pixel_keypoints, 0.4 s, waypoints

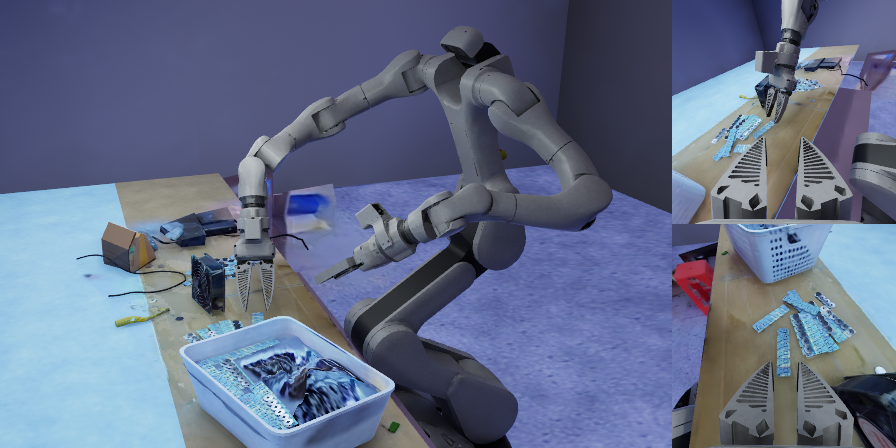R -194 198 1772, 5 98 -21, -100 3 -9, 45. L -15 121 1685, -70 43 57, 58 -11 81, 60. Camera 823, 0 -94 -34

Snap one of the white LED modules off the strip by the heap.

R420555502437626503408628502 L531547500502574498484582502
